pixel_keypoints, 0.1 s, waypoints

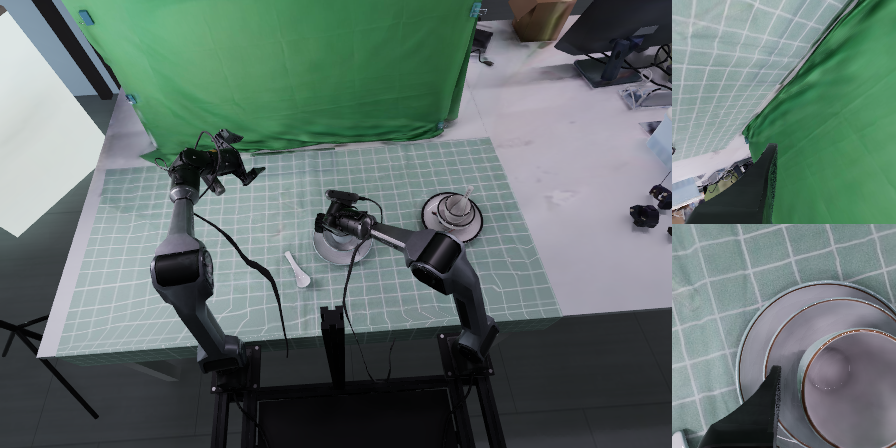R 21 14 1090, 8 14 99, 98 16 -10, 94. L -235 -186 1021, 43 -27 86, -58 -81 3, 98. Camera 1022, -2 -50 -86

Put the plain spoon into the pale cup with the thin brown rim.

R501489458484495464526506462 L383406500400370500427426500
